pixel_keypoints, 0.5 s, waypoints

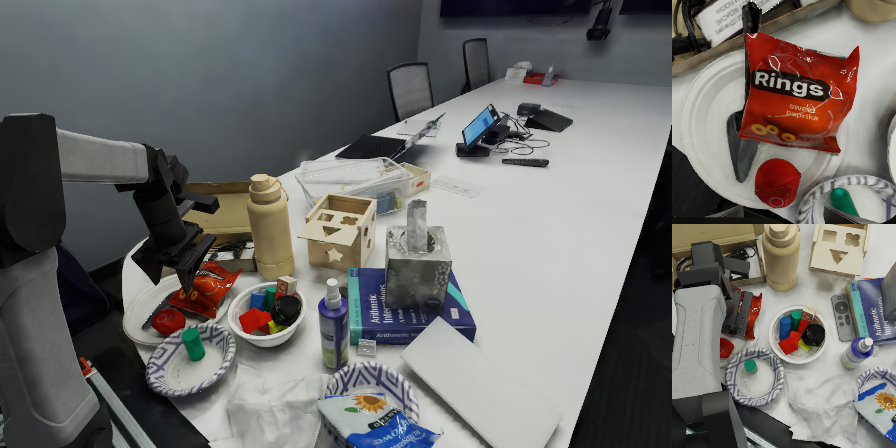R -321 117 672, 0 74 67, 95 21 -23, 69. Camera 558, -3 -85 -52

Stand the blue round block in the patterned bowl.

R366554460379586501420598490
